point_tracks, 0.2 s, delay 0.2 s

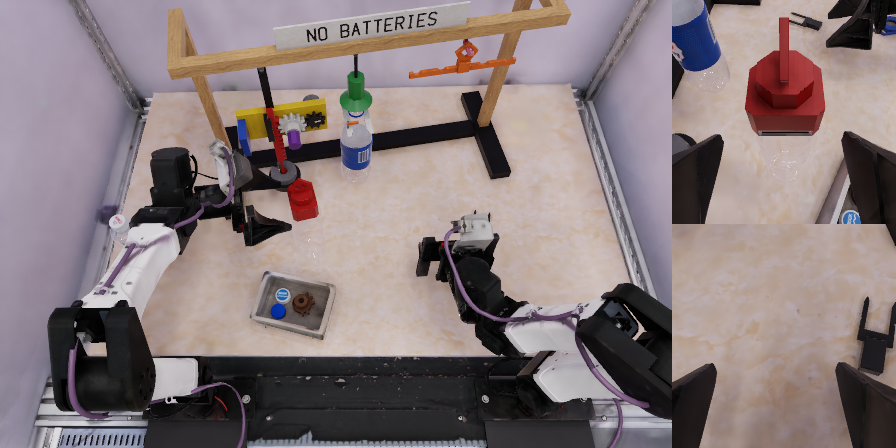R 218 40 979, -9 -71 70, 100 -6 7, 87. L -101 -36 883, 96 -14 24, 24 84 -48, 87. Camera 960, -4 -49 -87
0: (461.4, 292.3, 0.895)
1: (418.7, 245.7, 0.975)
2: (471.3, 242.3, 0.983)
10: (212.1, 213.1, 0.854)
11: (285.8, 229.1, 0.857)
12: (274.5, 180.1, 0.908)

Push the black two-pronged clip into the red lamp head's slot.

0: (474.7, 296.1, 0.901)
1: (442.4, 248.2, 0.994)
2: (496.2, 253.2, 0.986)
10: (212.1, 213.3, 0.854)
11: (285.8, 229.4, 0.857)
12: (274.5, 180.3, 0.909)
